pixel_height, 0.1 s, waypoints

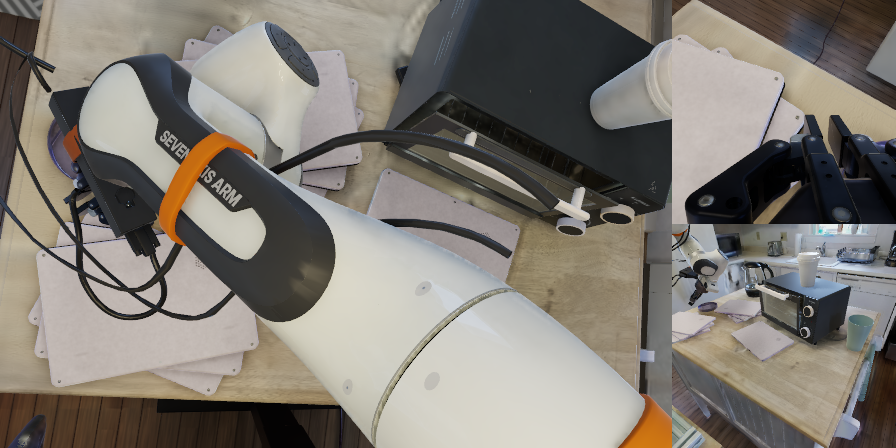R -143 663 74, -64 70 -32, -47 -1 88, 14. Camera 735, 26 96 8, 97 -26 0

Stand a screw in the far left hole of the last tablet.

R091210069500502496501
